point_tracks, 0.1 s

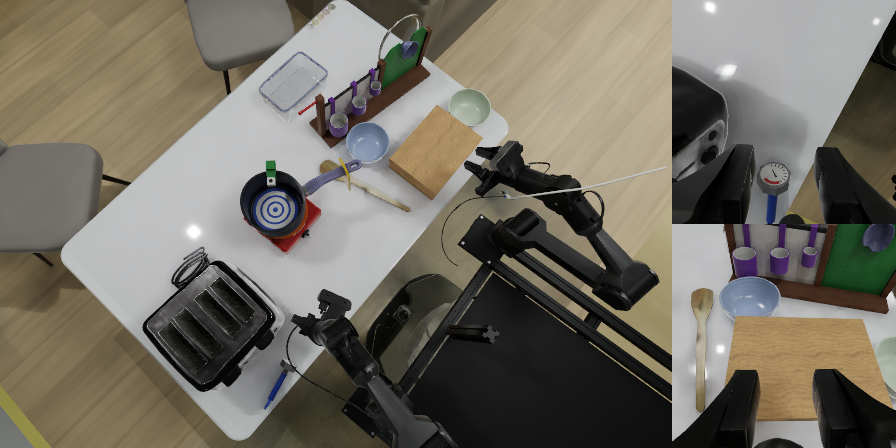R 345 -161 981, -60 -44 67, 66 -74 11, 29. L -47 267 988, -23 20 95, 88 46 12, 34. Camera 1154, 0 -25 -97
0: (519.5, 176.4, 0.900)
1: (469.3, 166.2, 0.978)
2: (481.6, 152.0, 0.983)
10: (327.6, 333.9, 0.874)
11: (326.8, 335.6, 0.991)
12: (307.7, 326.2, 0.985)

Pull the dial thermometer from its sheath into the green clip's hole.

0: (519.5, 176.3, 0.900)
1: (469.3, 166.2, 0.978)
2: (481.6, 151.9, 0.983)
10: (324.0, 341.6, 0.901)
11: (320.2, 353.1, 1.007)
12: (302.0, 342.7, 1.003)
